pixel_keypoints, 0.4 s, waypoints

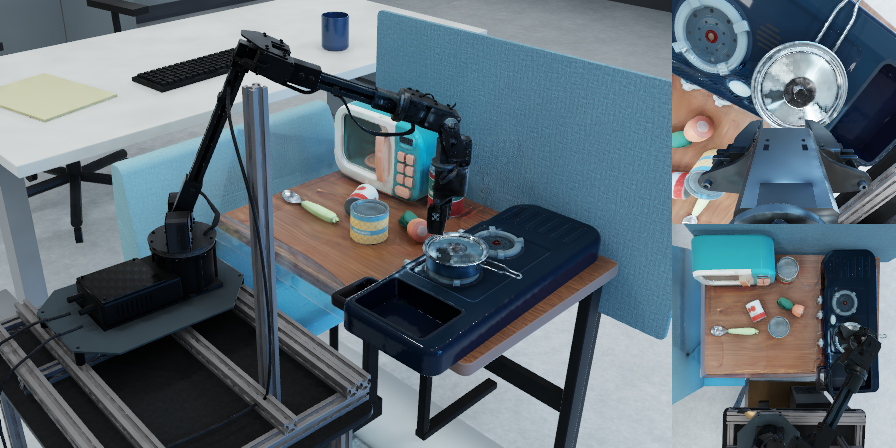R 156 -7 1211, -1 88 48, -26 47 -85, 40. Camera 693, 0 -88 -48

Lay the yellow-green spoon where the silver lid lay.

R534347601539438592524457602
